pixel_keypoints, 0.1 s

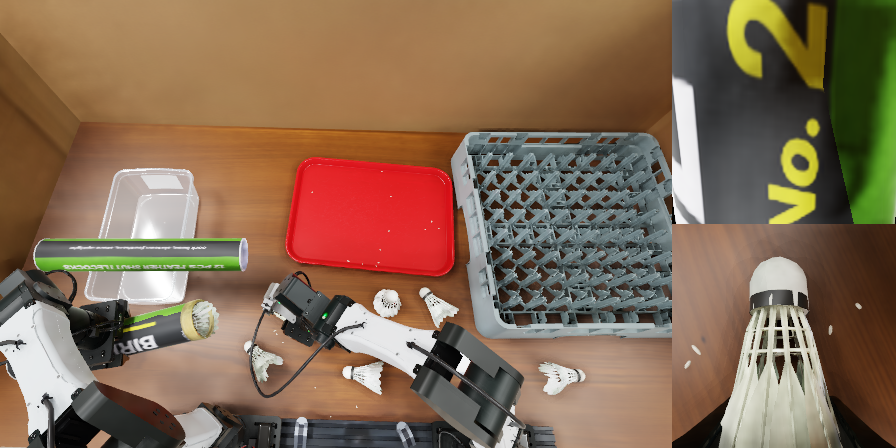R -91 209 860, -39 21 90, 42 -82 38, 41. L -402 219 725, 5 41 91, -16 -90 42, 68. Camera 891, 1 -41 -91

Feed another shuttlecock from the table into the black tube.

R476635478451650481462616478 L248656500290653488289691512
